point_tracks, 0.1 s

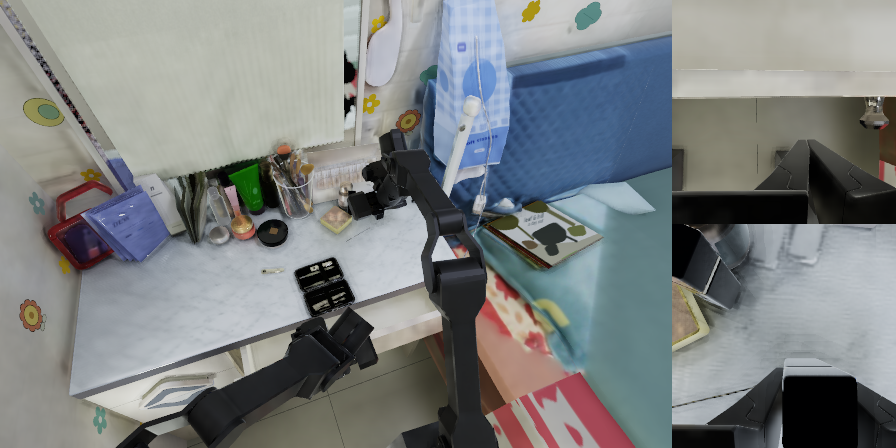R 112 -40 907, -14 31 94, 93 -29 23, 17. L -11 291 734, 6 33 94, 93 -35 6, 0. Camera 747, 0 -62 -79
0: (393.0, 189.8, 0.794)
1: (373.1, 210.3, 0.903)
2: (386.0, 206.3, 0.911)
10: (325.5, 366.1, 0.621)
11: (335.3, 361.7, 0.734)
12: (326.3, 365.3, 0.733)

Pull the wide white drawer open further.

0: (394.4, 193.9, 0.783)
1: (377.1, 213.1, 0.894)
2: (384.3, 210.8, 0.899)
10: (319.2, 359.0, 0.627)
11: (329.0, 357.6, 0.740)
12: (320.0, 360.8, 0.738)
